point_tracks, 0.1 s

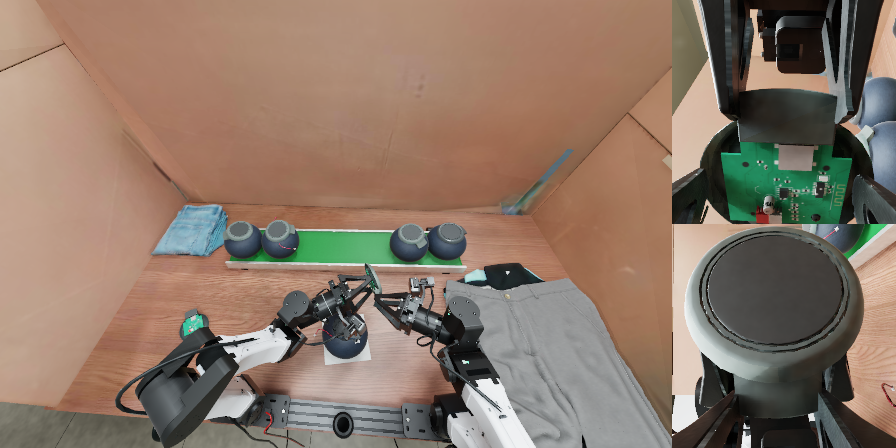R 106 190 619, -88 -28 39, 15 61 78, 38. L 79 158 646, 91 -39 13, 14 60 79, 72. Camera 850, -1 -65 -76
0: (429.5, 323.0, 0.572)
1: (379.2, 297.2, 0.597)
2: (379.7, 305.8, 0.642)
10: (323.8, 306.2, 0.631)
11: (367.8, 293.0, 0.682)
12: (366.1, 278.3, 0.610)

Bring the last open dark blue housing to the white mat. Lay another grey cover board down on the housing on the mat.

0: (428.9, 323.7, 0.575)
1: (378.2, 300.8, 0.605)
2: (379.3, 306.4, 0.640)
10: (311.8, 311.8, 0.631)
11: (356.8, 300.8, 0.693)
12: (353.8, 282.0, 0.605)
